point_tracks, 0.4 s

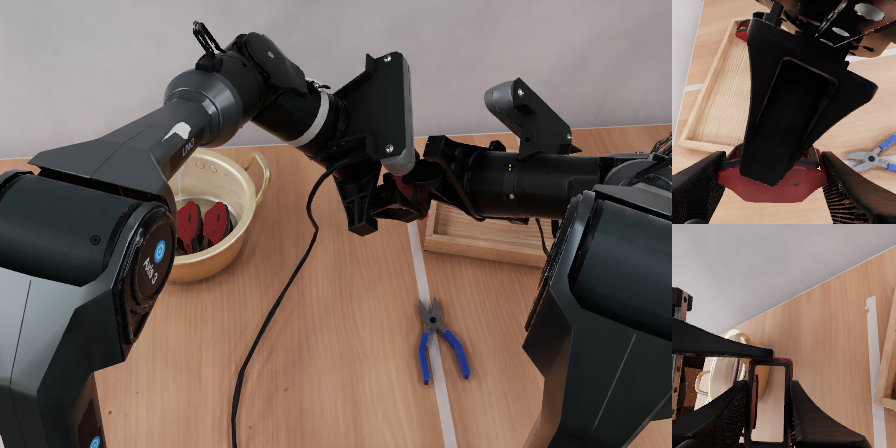R 90 -46 764, -69 -10 71, 64 37 67, 29. L 73 -41 764, 68 36 64, 0 87 -49, 63. Camera 713, 0 -61 -79
0: (527.5, 185.5, 0.678)
1: (410.7, 168.4, 0.748)
2: (437.5, 188.1, 0.780)
10: (327.4, 132.3, 0.687)
11: (409.6, 219.3, 0.744)
12: (406.2, 150.7, 0.784)

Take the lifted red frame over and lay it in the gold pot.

0: (527.4, 185.6, 0.678)
1: (411.9, 169.3, 0.749)
2: (436.4, 187.4, 0.779)
10: (327.4, 132.1, 0.687)
11: (409.4, 215.9, 0.745)
12: (406.4, 153.8, 0.782)
